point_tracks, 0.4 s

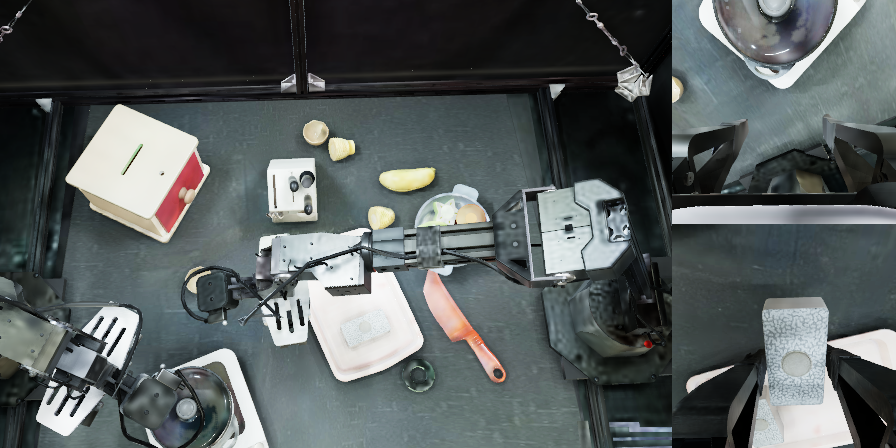R -72 124 956, -9 37 92, -15 -92 35, 36. L -290 195 835, -2 36 93, -44 84 -33, 62. Camera 1007, 1 -36 -93
0: (288.8, 284.9, 0.846)
1: (289.3, 326.6, 0.947)
2: (284.5, 289.8, 0.966)
10: (77.1, 360.8, 0.723)
11: (92.3, 405.6, 0.821)
12: (127.8, 347.0, 0.848)

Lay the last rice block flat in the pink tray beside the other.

0: (339.8, 270.9, 0.849)
1: (333.6, 303.7, 0.956)
2: (328.9, 291.4, 0.962)
10: (77.1, 360.8, 0.723)
11: (92.3, 405.6, 0.821)
12: (127.7, 347.0, 0.848)
